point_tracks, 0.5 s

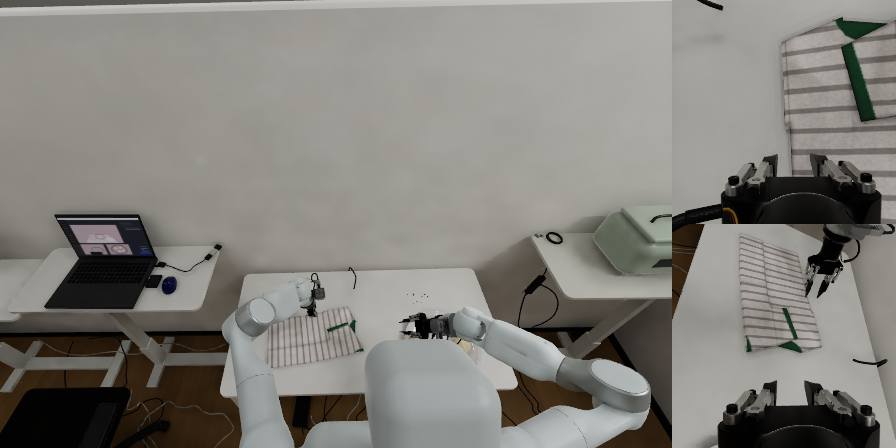R 248 390 1210, -56 28 78, -2 -94 33, 31. L -93 399 1452, 16 51 85, 16 83 -53, 36. Camera 1356, -2 -70 -72
0: (426.3, 326.0, 1.117)
1: (402.1, 334.2, 1.202)
2: (401.0, 320.0, 1.218)
10: (309.6, 304.0, 1.350)
11: (316.4, 318.0, 1.437)
12: (314.8, 305.8, 1.467)

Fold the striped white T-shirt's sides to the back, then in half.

0: (426.3, 326.0, 1.117)
1: (402.0, 334.3, 1.201)
2: (400.9, 319.9, 1.219)
10: (309.9, 306.0, 1.360)
11: (316.7, 319.8, 1.446)
12: (315.0, 307.5, 1.477)
